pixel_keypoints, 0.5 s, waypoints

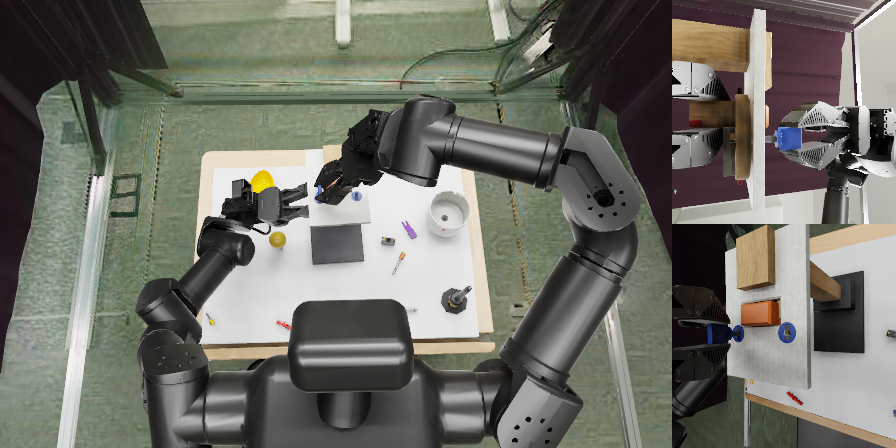R -26 -68 1040, -51 32 80, 7 94 -33, 23. L -6 -64 1133, 94 -18 -29, 7 94 -34, 28. Camera 1334, 1 -34 -94

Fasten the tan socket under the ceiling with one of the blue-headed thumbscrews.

R519420513488445510488465514 L449472500498468502496447498
